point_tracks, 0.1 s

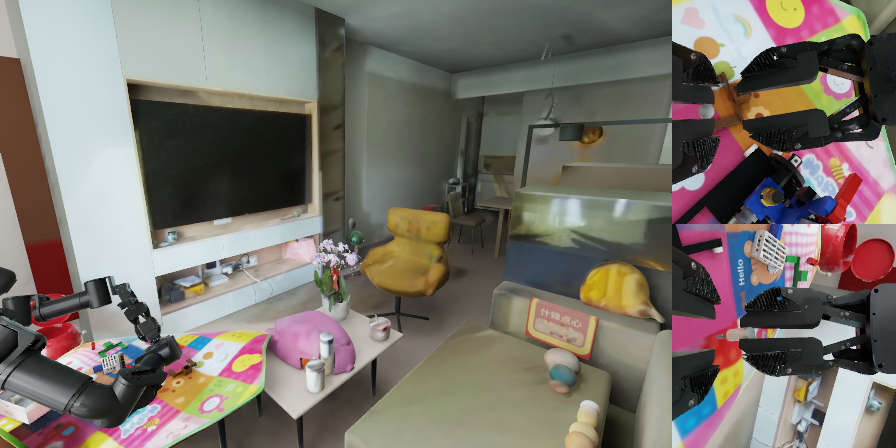R -767 517 1339, -54 20 82, 71 -42 56, 28. L -803 495 1365, 49 87 7, -77 47 -44, 13. Camera 1021, 0 -97 -24
0: (159.9, 347.7, 1.240)
1: (152.2, 347.7, 1.325)
2: (163.6, 340.6, 1.352)
10: (138.5, 313.5, 1.356)
11: (149.2, 339.0, 1.358)
12: (156.9, 334.4, 1.372)

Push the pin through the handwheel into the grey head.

0: (159.9, 347.7, 1.240)
1: (152.3, 347.6, 1.326)
2: (163.5, 340.7, 1.352)
10: (140.3, 314.0, 1.358)
11: (151.8, 339.0, 1.360)
12: (156.5, 336.2, 1.370)
